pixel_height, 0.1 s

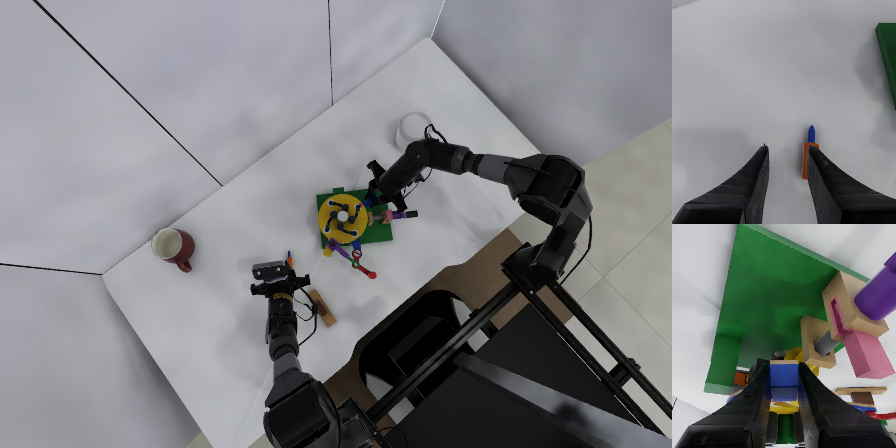R 95 933 251, -44 86 -26, 53 1 -85, 18. L -146 973 82, -13 72 68, 98 1 18, 28. Camera 1022, 0 98 20, 100 0 0

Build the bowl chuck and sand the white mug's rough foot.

R373200088500500500490 L287275041512515499501
